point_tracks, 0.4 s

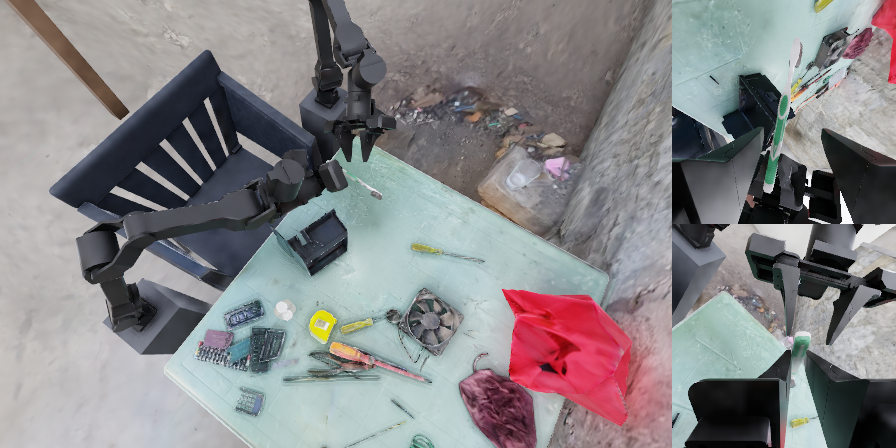R 0 -126 760, 68 -47 57, 61 -7 -79, 9. L 50 -161 773, -2 98 18, 68 15 -72, 50. Camera 862, 0 -37 -93
0: (298.5, 192.0, 0.692)
1: (332.4, 172.4, 0.772)
2: (339.9, 169.8, 0.749)
10: (358.4, 105.0, 0.752)
11: (367.6, 157.1, 0.748)
12: (346.6, 157.2, 0.799)

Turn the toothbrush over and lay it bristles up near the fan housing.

0: (300.0, 187.7, 0.730)
1: (334.4, 179.5, 0.817)
2: (338.4, 175.0, 0.802)
10: (358.4, 105.0, 0.752)
11: (367.5, 157.1, 0.748)
12: (346.6, 157.3, 0.798)
